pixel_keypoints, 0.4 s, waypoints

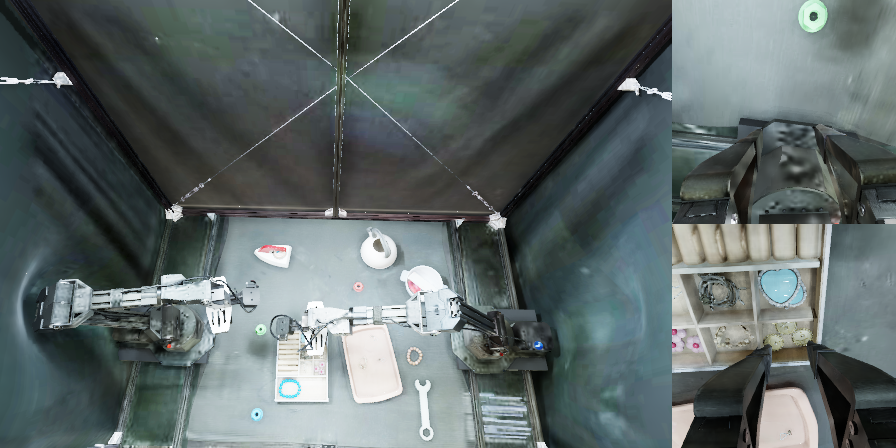R -53 342 1181, -1 44 90, -1 -90 44, 26. L -324 260 1114, -2 44 90, 20 88 -43, 40. Camera 1251, 2 -44 -90

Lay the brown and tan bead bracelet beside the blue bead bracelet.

R532660482527685482530658485 L379617500391650498389616502
